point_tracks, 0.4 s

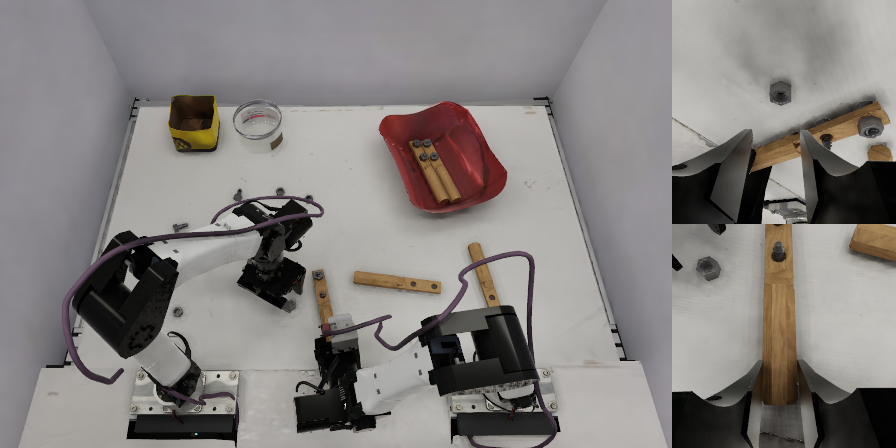R -6 245 960, -19 -56 81, 98 -18 11, 27. L -96 152 971, -1 51 86, 49 -74 45, 42. Camera 978, 0 -49 -87
0: (345.4, 395.2, 0.863)
1: (321.6, 347.3, 0.957)
2: (344.4, 342.5, 0.962)
10: (284.9, 273.2, 0.868)
11: (297.4, 285.9, 0.985)
12: (281.2, 310.5, 0.957)

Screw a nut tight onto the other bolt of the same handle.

0: (345.3, 395.2, 0.863)
1: (328.1, 345.9, 0.959)
2: (337.7, 343.8, 0.961)
10: (285.3, 276.6, 0.881)
11: (297.4, 286.9, 1.000)
12: (282.0, 312.2, 0.972)
